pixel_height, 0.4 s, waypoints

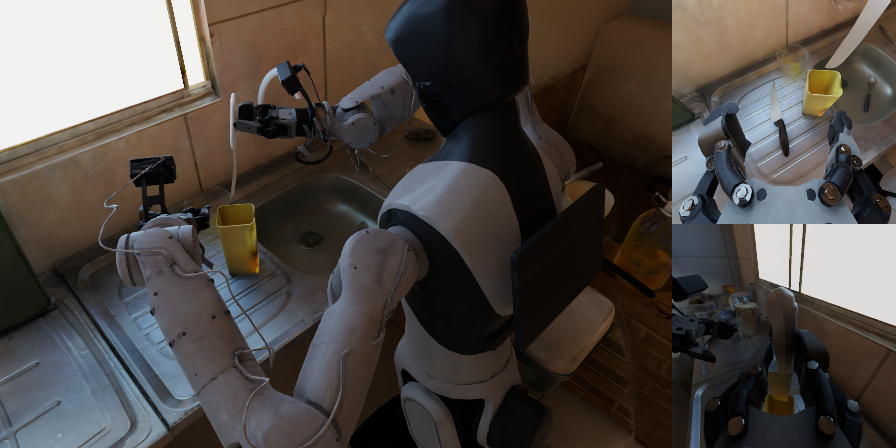R -195 488 876, -96 -15 -22, -22 -2 98, 24. L -291 586 703, -20 42 88, 97 0 22, 93. Camera 1000, 0 65 76, 100 0 0

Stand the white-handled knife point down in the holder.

R245174385499500501476 L179215414500500500501
